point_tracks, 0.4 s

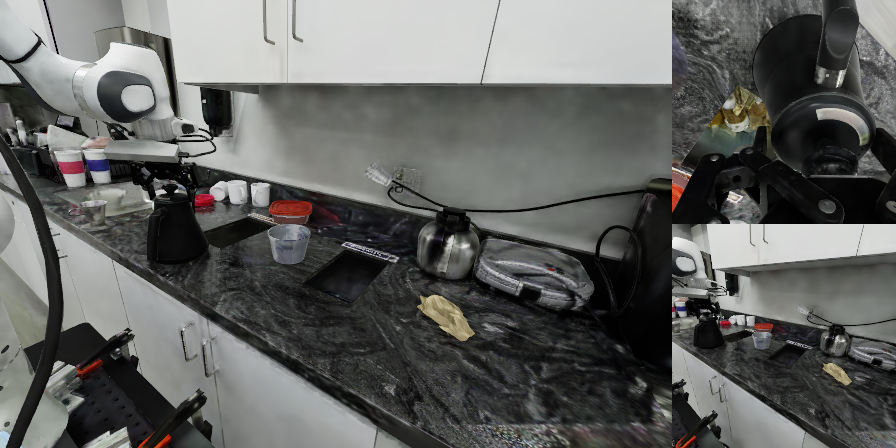R -429 -62 721, -9 83 55, -99 -2 -13, 89. Camera 384, 6 -93 -36
0: (161.3, 156.5, 0.655)
1: (195.1, 201.2, 0.728)
2: (150.7, 199.9, 0.713)

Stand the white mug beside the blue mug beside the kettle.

0: (156.5, 143.0, 0.689)
1: (189.1, 187.5, 0.759)
2: (147.0, 185.6, 0.748)
